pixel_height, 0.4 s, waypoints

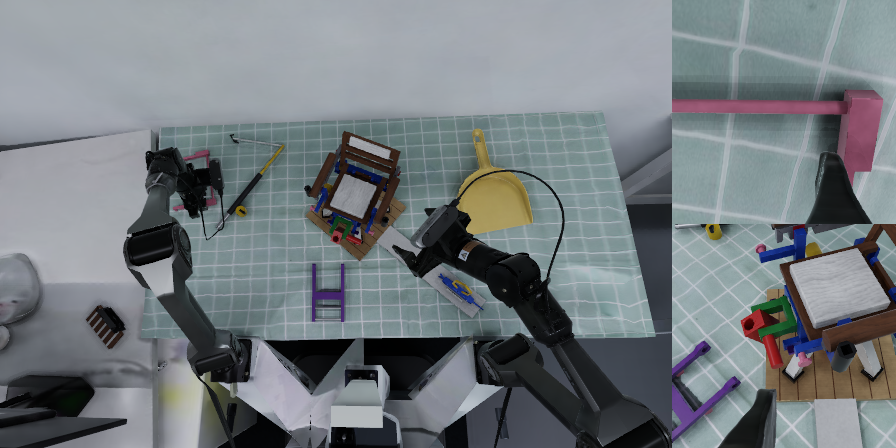R 102 790 230, -57 64 51, 67 0 74, 92. L -423 1024 394, -1 100 -2, 21 -1 -98, 35. Camera 1062, -6 95 30, 100 6 0

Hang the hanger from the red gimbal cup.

R414232272500500500501 L206202020501501501495
